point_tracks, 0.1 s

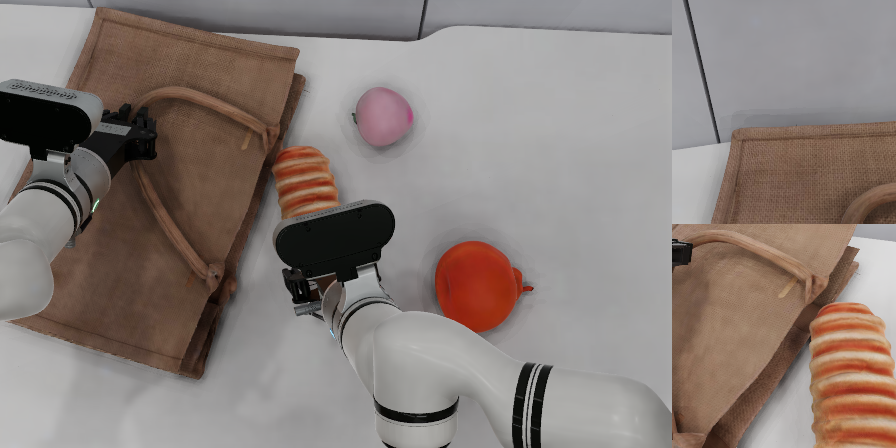R -12 41 911, -20 -22 95, 96 -25 15, 48. L -217 -113 942, 15 -49 86, 98 19 -6, 12. Camera 932, 0 -30 -95
0: (349.4, 299.6, 0.796)
1: (292.3, 272.7, 0.906)
2: (355.6, 255.8, 0.916)
10: (88.1, 167.1, 0.840)
11: (147.1, 120.4, 0.941)
12: (117.8, 114.8, 0.943)

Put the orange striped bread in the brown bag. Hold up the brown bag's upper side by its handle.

0: (351.1, 291.4, 0.776)
1: (309.8, 259.6, 0.888)
2: (333.0, 251.9, 0.892)
10: (59.0, 162.7, 0.792)
11: (116.8, 111.0, 0.893)
12: (97.6, 107.6, 0.894)
